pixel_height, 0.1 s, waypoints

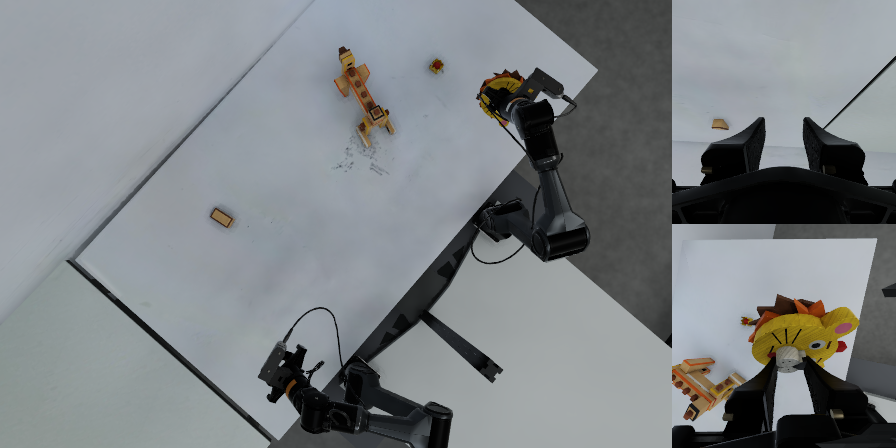R 399 1130 341, 1 93 38, 86 19 -48, 34. L -154 1170 -284, -49 82 29, -51 0 -86, 39. Camera 1340, 0 100 4, 100 0 0

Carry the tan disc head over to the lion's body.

R491117203509472477466 L275358171500500500501
